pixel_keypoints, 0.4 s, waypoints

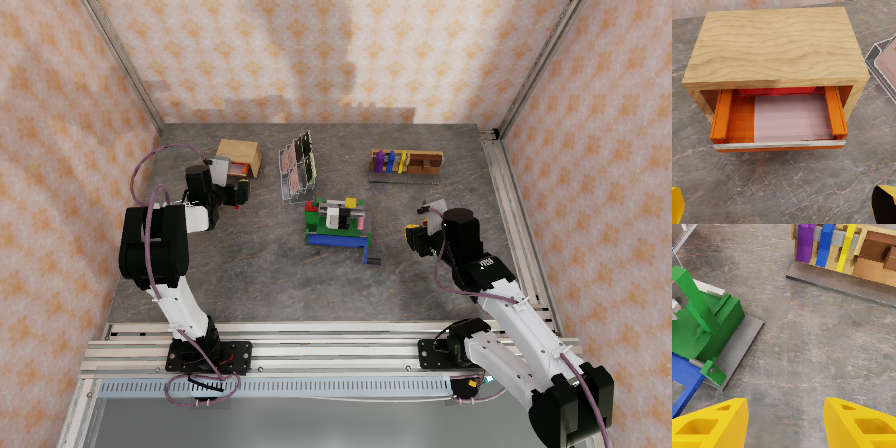R 205 6 898, -30 -38 88, 94 -30 19, 38. L -318 -125 1075, 8 -47 88, 99 13 -2, 93. Camera 953, 1 -49 -87

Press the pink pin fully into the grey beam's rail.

R610535500573508501592499499 L370471457407446460366439461
